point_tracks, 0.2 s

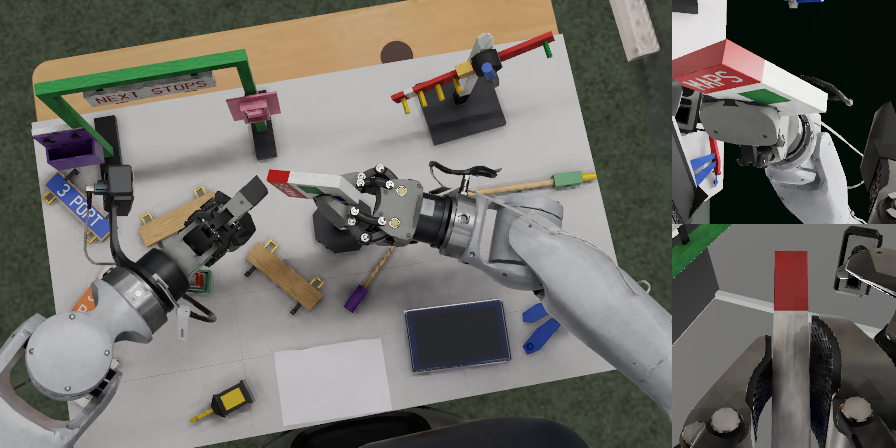R -16 -36 967, -97 -24 -4, -22 95 -22, 14. L -94 -26 900, 65 -63 42, 31 -28 -91, 71. Camera 1186, 0 -17 -99
0: (422.4, 217.5, 0.972)
1: (325.5, 178.9, 0.971)
2: (318.8, 206.9, 0.963)
10: (166.2, 273.0, 0.850)
11: (257.7, 186.0, 0.858)
12: (239.7, 211.9, 0.941)

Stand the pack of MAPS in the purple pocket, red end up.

0: (429.0, 225.2, 0.968)
1: (334.3, 184.2, 0.950)
2: (329.6, 200.4, 0.945)
10: (180.8, 271.1, 0.842)
11: (273.3, 183.8, 0.840)
12: (265.9, 213.5, 0.924)
